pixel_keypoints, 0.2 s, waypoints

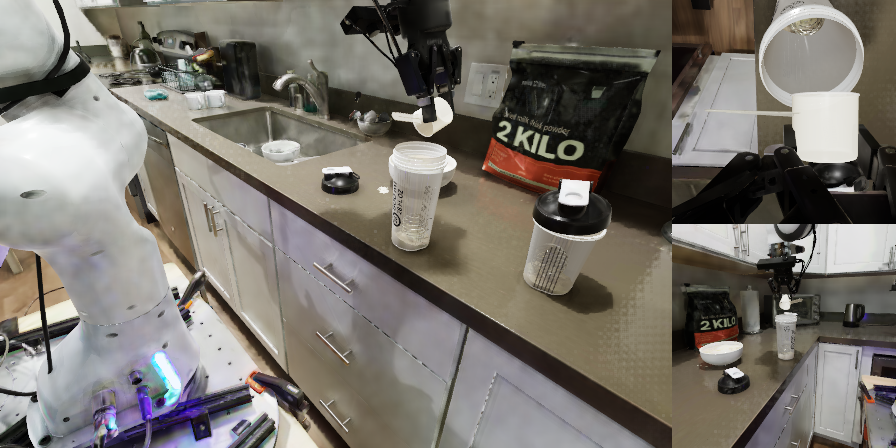R 161 -175 563, 23 93 27, 73 -35 59, 45. Camera 387, -1 -86 -51

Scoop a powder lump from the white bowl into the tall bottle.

R599204533597326597604321552
